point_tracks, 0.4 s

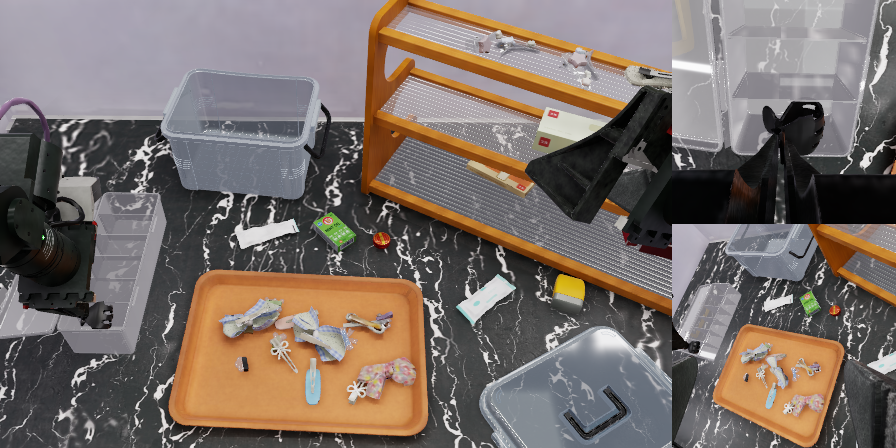R 202 -40 528, -42 -53 74, 82 11 56, 92. L -307 101 769, 0 29 96, 100 -2 1, 3. Camera 734, 0 -65 -76
0: (701.1, 257.1, 0.439)
1: (535.2, 164.1, 0.496)
2: (617.7, 185.3, 0.559)
10: (38.3, 287.8, 0.655)
11: (92.0, 307.2, 0.769)
12: (73.3, 307.5, 0.769)

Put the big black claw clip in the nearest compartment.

0: (701.1, 257.2, 0.440)
1: (535.2, 164.1, 0.496)
2: (617.6, 185.3, 0.559)
10: (41.1, 285.7, 0.663)
11: (91.4, 313.2, 0.774)
12: (75.0, 313.4, 0.774)
